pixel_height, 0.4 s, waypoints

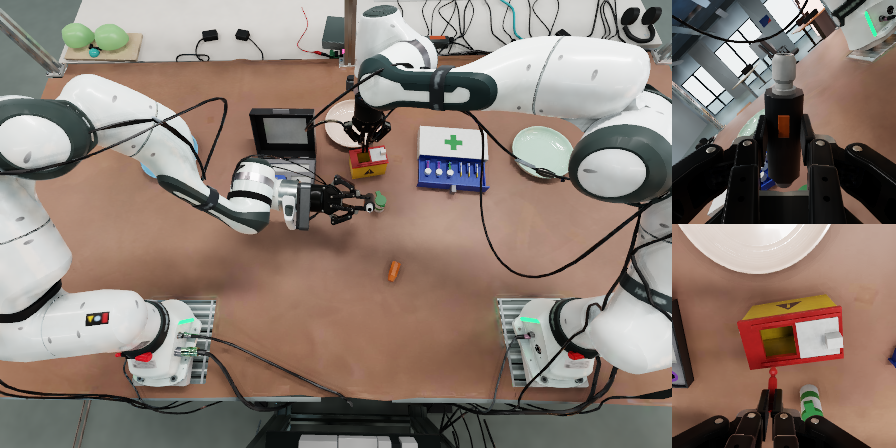R 64 777 501, -3 97 -25, 100 2 -1, 8. L 58 759 320, 99 0 -11, -9 64 -76, 29. Camera 940, -3 95 32, 100 3 0

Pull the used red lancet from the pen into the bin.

R365150147499499498493 L365203180500500500472
